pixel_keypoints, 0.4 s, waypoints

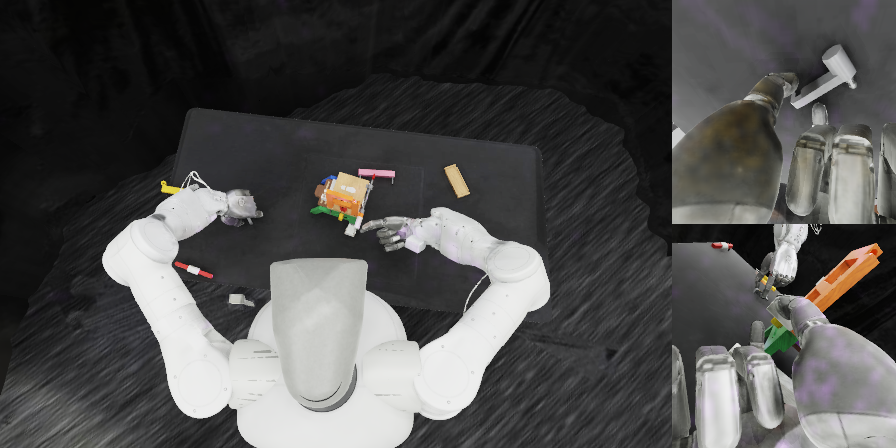R 83 15 1231, -97 12 -19, 15 -27 -95, 24, tips -44 -79 198, -42 -109 197, -24 -78 98, -3 -82 92, 18 -87 80. L -282 -17 1338, -6 22 97, 87 -48 16, 30, tips -45 74 197, -45 113 198, -25 75 101, -5 78 96, 15 80 86. Camera 1288, -1 -30 -96

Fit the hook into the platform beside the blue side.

R566500500526511503530504496t500500500i500500500r500500500 L408479504419489502410496504t503507497i503491497l500500500
